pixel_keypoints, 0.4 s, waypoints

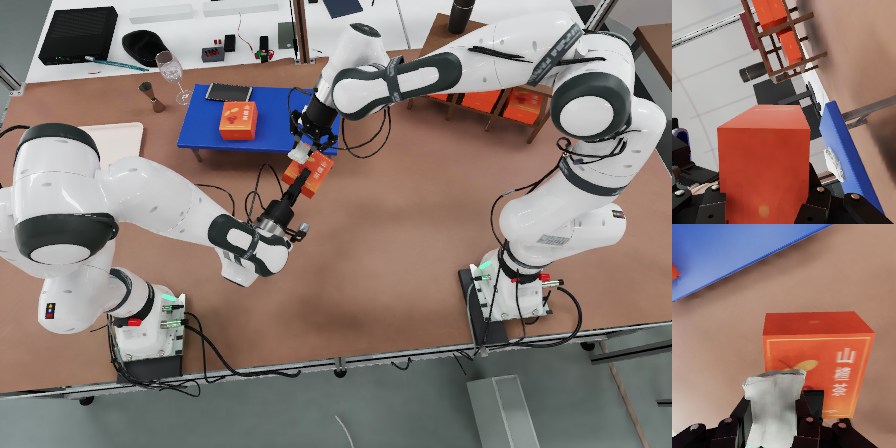R -90 -200 1034, -42 58 70, 85 52 9, 37. L -91 -136 1089, 47 -79 39, -30 27 91, 50. Camera 1136, -2 -43 -90

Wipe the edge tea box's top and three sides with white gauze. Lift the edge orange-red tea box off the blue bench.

R481342524460387523466394520 L446477498467431482468425516
